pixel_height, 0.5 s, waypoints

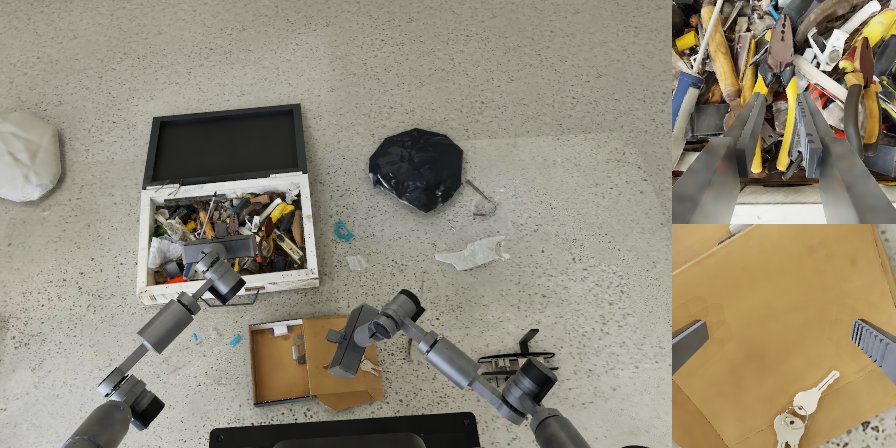R -20 1364 357, -34 94 10, 37 3 93, 86. L -290 1276 618, -5 83 55, 99 -1 11, 19. Camera 1428, -1 89 46, 100 1 0

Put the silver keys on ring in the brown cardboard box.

R363357038486536494499 L229240152500500500499
